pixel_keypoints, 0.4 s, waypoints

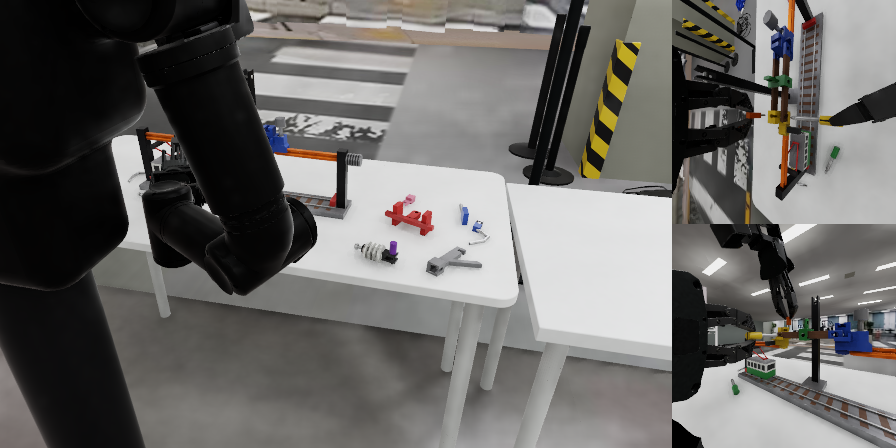R -343 -169 1059, -22 -49 85, -2 87 50, 15. L -304 -301 1148, 12 51 85, -96 -15 22, 11. Camera 559, 1 -86 -50

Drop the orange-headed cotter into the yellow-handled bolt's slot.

R347415511350378513351391506 L357256500372315499380315501
